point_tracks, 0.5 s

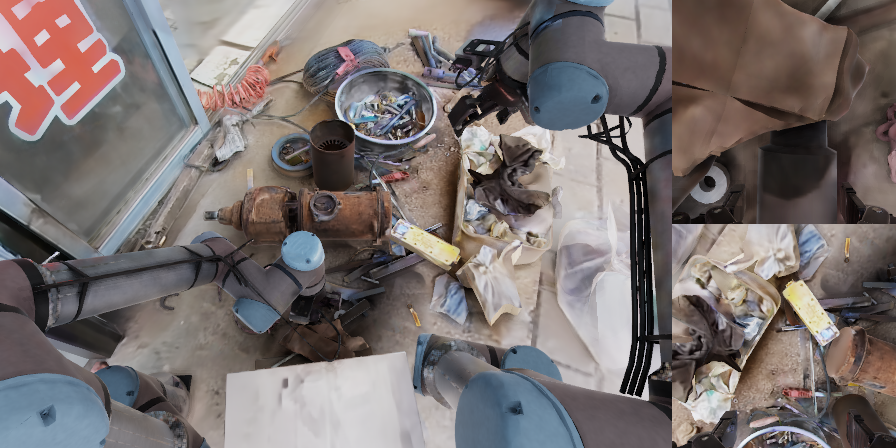R 273 -189 702, -3 28 96, -95 29 -12, 87. L -58 209 925, 1 52 85, -98 -17 12, 76. Camera 924, -2 -52 -85
0: (507.6, 85.9, 0.587)
1: (502.5, 119.2, 0.708)
2: (452.1, 133.3, 0.695)
10: (309.6, 288.5, 0.823)
11: (294.9, 302.3, 0.931)
12: (331.5, 309.8, 0.920)

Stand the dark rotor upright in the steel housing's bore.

0: (507.6, 85.9, 0.587)
1: (502.5, 119.1, 0.708)
2: (452.1, 133.3, 0.695)
10: (309.8, 289.7, 0.829)
11: (304.1, 305.3, 0.934)
12: (322.5, 309.1, 0.928)
